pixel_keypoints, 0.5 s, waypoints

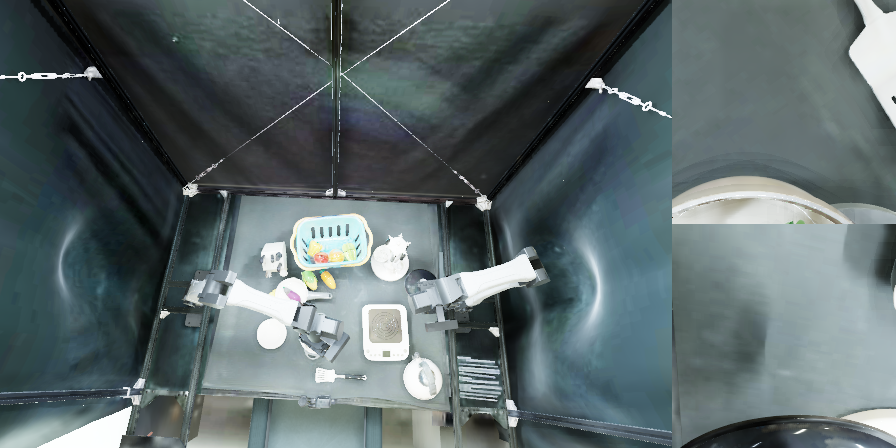R 293 197 1221, -2 20 98, -99 12 -5, 23. L -78 382 1237, 17 63 76, -60 68 -42, 30. Camera 1331, 0 -39 -92

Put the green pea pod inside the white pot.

R598586500591588500584589501 L469648500477674503482667492
